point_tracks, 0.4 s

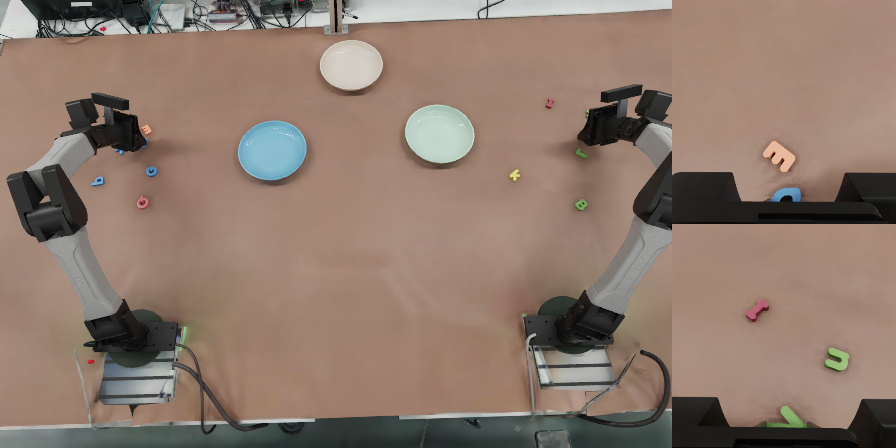R 722 -253 1154, -15 -38 91, 97 -24 6, 36. L -585 -244 1192, 23 -37 90, 96 26 -13, 26. Camera 1023, -3 -36 -93
0: (620.1, 144.6, 1.044)
1: (577.8, 138.3, 1.152)
2: (596.1, 133.9, 1.155)
10: (109.6, 150.4, 1.084)
11: (146.2, 143.8, 1.189)
12: (132.4, 140.1, 1.195)

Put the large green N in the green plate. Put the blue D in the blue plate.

0: (614.6, 117.7, 0.961)
1: (570.8, 109.0, 1.064)
2: (590.1, 103.4, 1.065)
10: (119.5, 126.6, 0.990)
11: (157.9, 117.4, 1.090)
12: (143.5, 112.6, 1.094)
